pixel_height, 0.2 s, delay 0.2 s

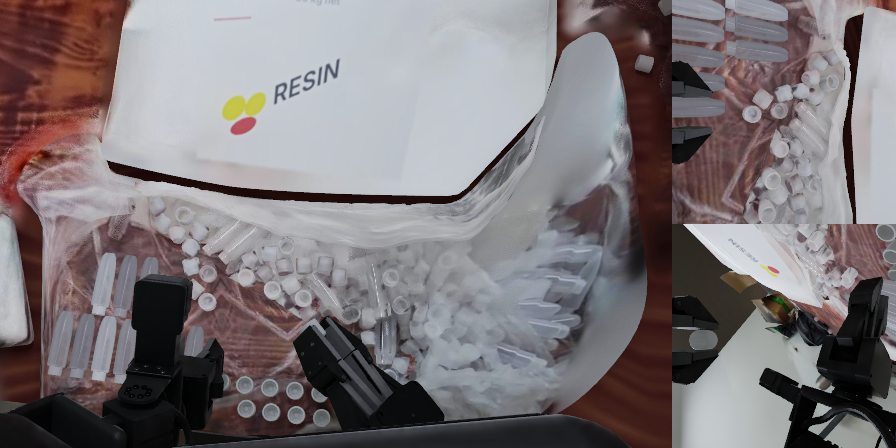R -13 719 82, -63 0 78, -50 -77 -40, 19. L -153 882 91, 6 88 47, 99 0 -12, 27. Camera 915, 0 97 26, 100 0 0

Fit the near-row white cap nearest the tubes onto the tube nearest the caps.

R321342196500500500487 L201353024500500500499
